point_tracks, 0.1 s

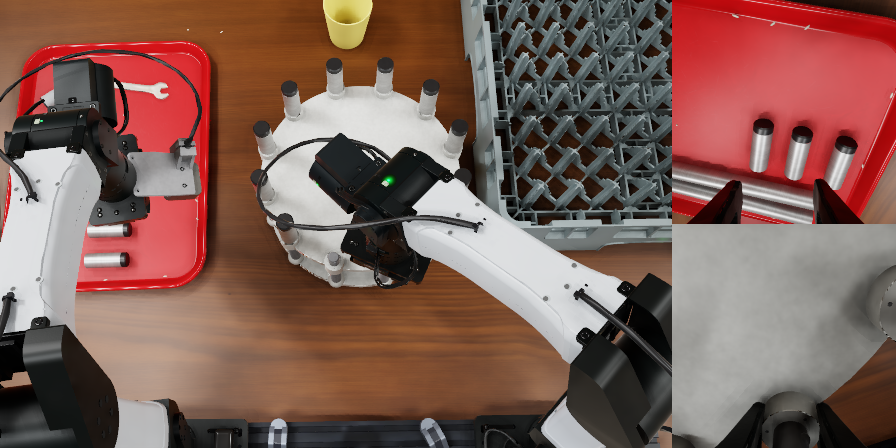R 66 47 816, 4 30 95, 91 39 -16, 26. L -268 -39 826, -8 15 98, 17 98 -14, 35. Camera 915, 0 -30 -95
0: (391.2, 233.3, 0.702)
1: (370.8, 253.0, 0.820)
2: (403.9, 267.2, 0.812)
10: (104.5, 172.6, 0.708)
11: (132.8, 214.7, 0.822)
12: (127.7, 173.5, 0.830)

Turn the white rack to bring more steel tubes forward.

0: (409.9, 223.7, 0.701)
1: (386.9, 250.5, 0.816)
2: (413.6, 253.2, 0.815)
10: (108.0, 184.4, 0.686)
11: (151.8, 220.9, 0.802)
12: (142.5, 178.2, 0.808)
